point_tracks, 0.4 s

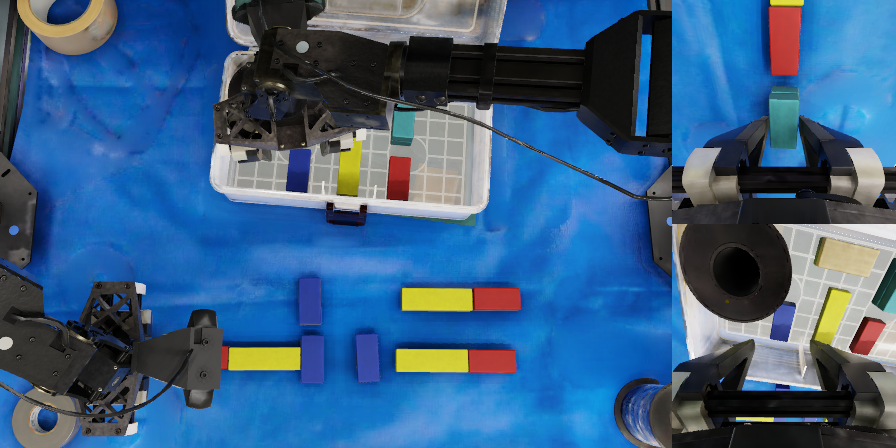R -46 -86 734, 0 22 98, 99 -11 2, 56. L -226 151 731, -1 20 98, 0 98 -20, 26. Camera 787, 0 -21 -98
0: (286.8, 106.7, 0.617)
1: (262.0, 151.8, 0.733)
2: (328.3, 144.6, 0.735)
10: (98.5, 357.1, 0.614)
11: (134.8, 377.8, 0.727)
12: (137.4, 336.6, 0.736)

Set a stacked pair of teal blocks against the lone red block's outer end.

0: (291.4, 121.1, 0.654)
1: (267.1, 161.9, 0.770)
2: (330.3, 154.9, 0.772)
10: (114.5, 349.6, 0.629)
11: (148.5, 366.8, 0.743)
12: (149.8, 336.8, 0.750)
